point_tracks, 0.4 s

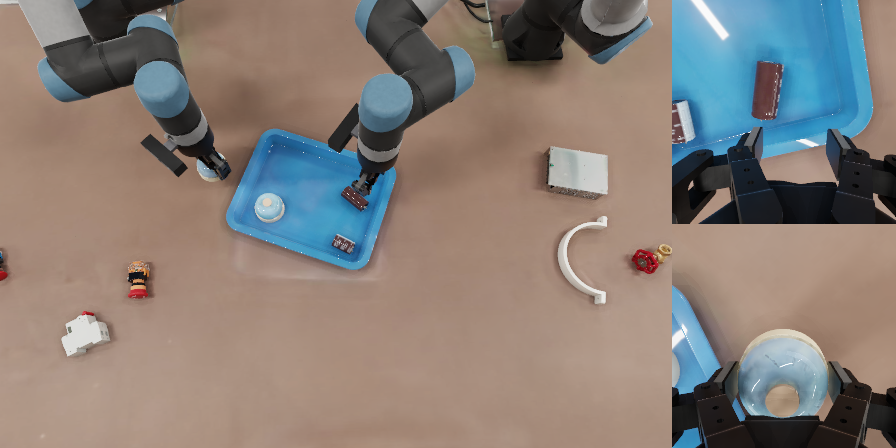R -275 -130 960, 1 30 95, -76 -62 20, 62. L 78 -94 910, 2 30 95, 57 -79 24, 48. Camera 949, -1 -30 -95
0: (193.6, 137.8, 0.846)
1: (224.3, 175.8, 0.952)
2: (198.1, 153.7, 0.968)
10: (377.6, 152.2, 0.795)
11: (382.4, 166.4, 0.918)
12: (364.6, 191.2, 0.902)

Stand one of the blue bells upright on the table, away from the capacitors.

0: (173.0, 143.6, 0.868)
1: (199.0, 174.9, 0.977)
2: (186.1, 163.8, 0.986)
10: (357.3, 163.4, 0.821)
11: (366.0, 176.6, 0.943)
12: (345.6, 199.1, 0.928)
